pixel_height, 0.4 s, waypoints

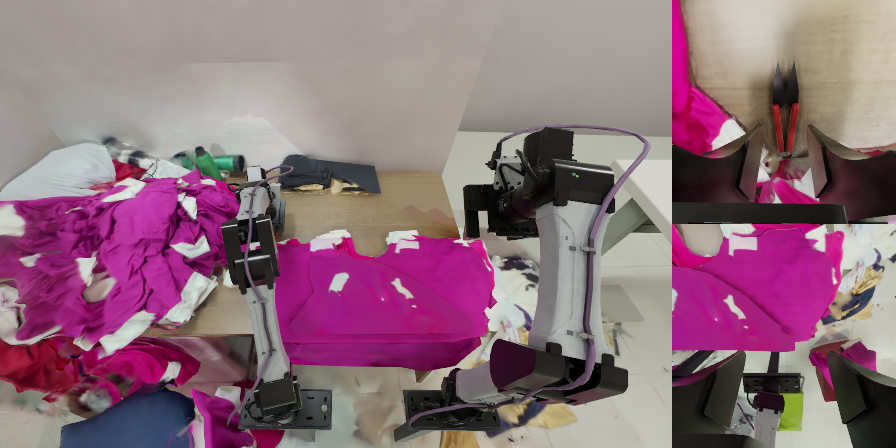R 314 507 381, 1 87 50, 100 0 -1, 87. L -213 799 615, 4 93 38, 100 -3 -3, 45. Camera 822, 0 78 63, 100 1 0

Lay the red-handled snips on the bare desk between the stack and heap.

L274234015498497502499
